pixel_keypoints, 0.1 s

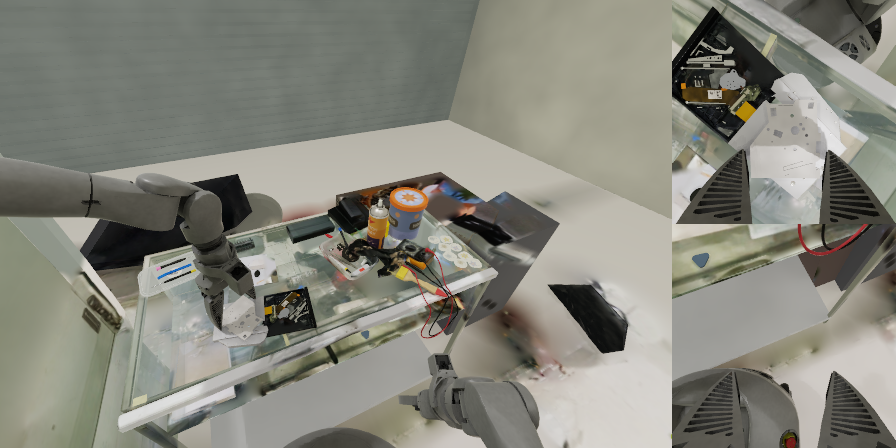R 243 486 749, -1 53 85, 100 1 0, 119. L -263 225 712, 0 78 63, -57 52 -64, 100. Base. Camera 655, 1 -78 -63

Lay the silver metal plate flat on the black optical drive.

R601763500 L388581494378654490418601498 B500500500
